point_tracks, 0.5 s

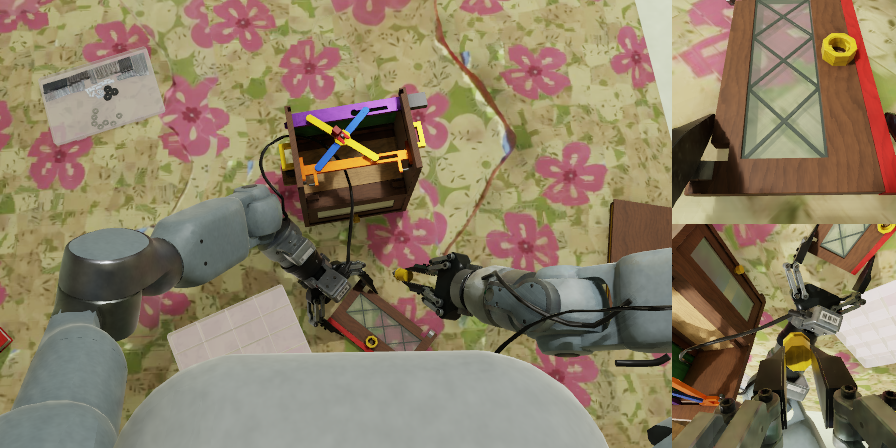R 111 80 961, -50 -6 86, -21 98 -5, 17. L 46 171 1189, 63 63 46, -63 76 -19, 101. Camera 1200, 0 -26 -97
0: (462.0, 287.9, 0.858)
1: (411.3, 264.3, 0.962)
2: (406.3, 288.4, 0.960)
10: (319.9, 276.9, 1.134)
11: (340.6, 340.1, 1.178)
12: (380.2, 289.9, 1.201)

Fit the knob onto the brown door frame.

0: (462.0, 288.0, 0.858)
1: (410.1, 270.0, 0.962)
2: (407.5, 282.9, 0.961)
10: (321.9, 278.0, 1.136)
11: (342.7, 341.0, 1.180)
12: (382.2, 290.5, 1.202)
